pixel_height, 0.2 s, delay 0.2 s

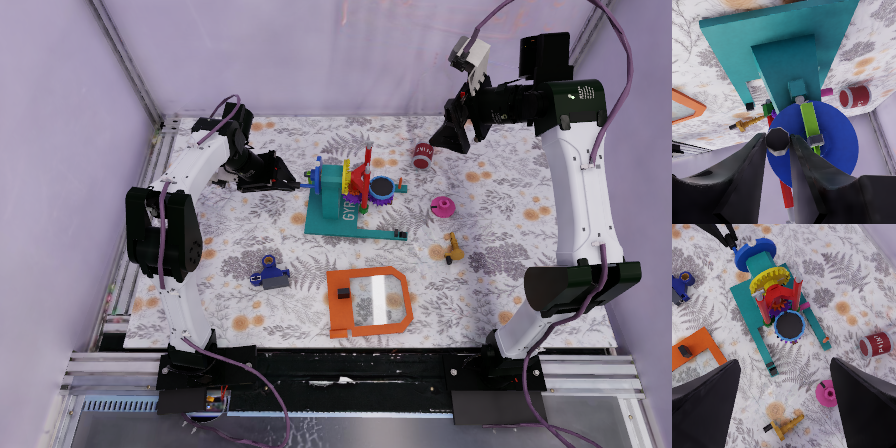R 185 578 551, -75 49 45, 51 -1 86, 69. L -124 817 597, 41 90 16, 9 -21 97, 16. Camera 965, -1 86 51, 100 1 0

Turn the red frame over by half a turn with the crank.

R442125387500500500501 L288184148500500500529
